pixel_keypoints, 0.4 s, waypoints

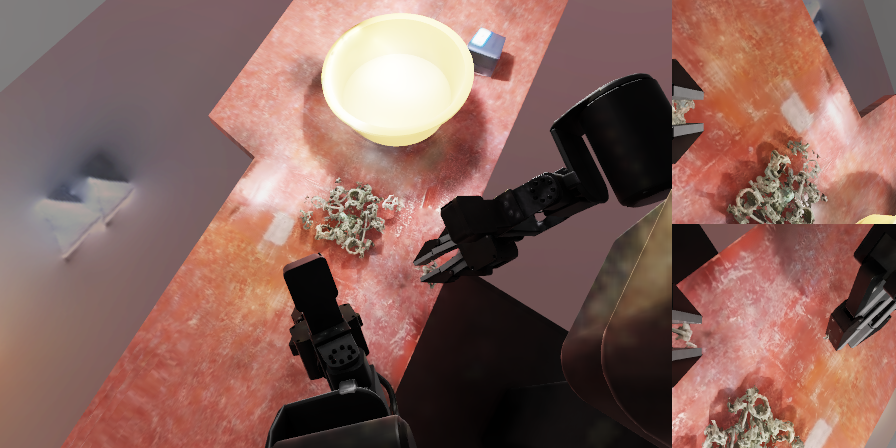R 135 63 678, -58 47 66, -31 -88 35, 19. L -32 116 653, -25 -24 94, 92 -37 15, 18. Camera 711, 0 -37 -93

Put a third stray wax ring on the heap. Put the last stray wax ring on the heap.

R651491513584542525582524515 L496635536486579529474585534
